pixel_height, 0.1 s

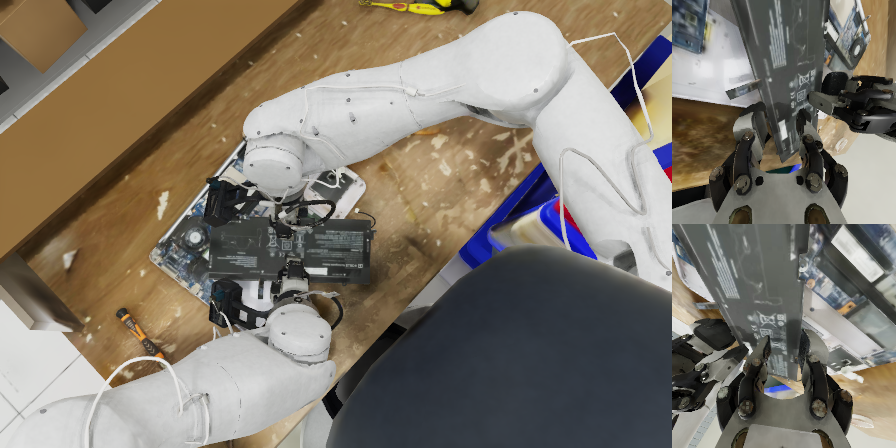R -80 952 199, -2 97 -25, 7 25 97, 39. L -76 944 119, -12 83 55, 14 -53 83, 38. Camera 1002, 0 98 21, 100 0 0

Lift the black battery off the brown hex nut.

R295237055497517501498 L290272065502519500498
